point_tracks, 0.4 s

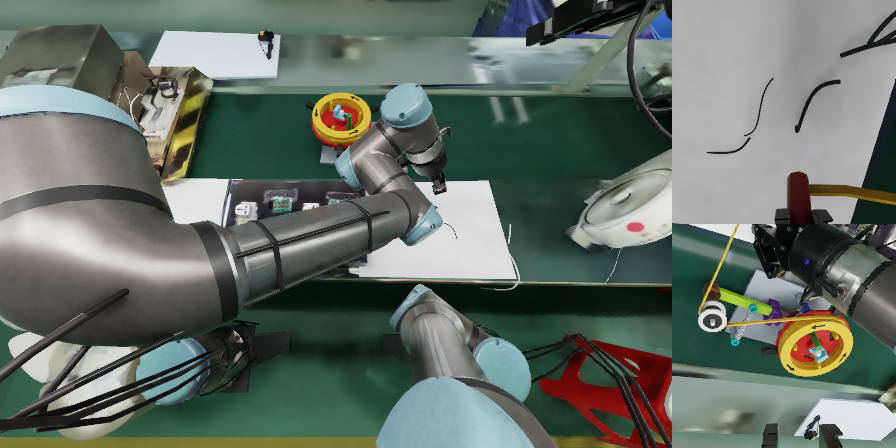R 285 -261 345, -40 -21 89, -90 29 -33, 26. L 275 -109 662, 53 28 80, -9 -92 38, 15. Camera 753, 0 -38 -93
0: (688.7, -26.1, 0.238)
1: (554.4, 32.5, 0.353)
2: (533.5, 33.8, 0.337)
10: (429.9, 160.7, 0.566)
11: (438.9, 177.0, 0.669)
12: (442.2, 188.4, 0.655)

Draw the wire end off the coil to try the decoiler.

0: (688.3, -25.7, 0.238)
1: (554.2, 32.7, 0.353)
2: (533.4, 34.0, 0.338)
10: (429.7, 156.1, 0.572)
11: (439.3, 175.3, 0.672)
12: (441.1, 181.7, 0.664)
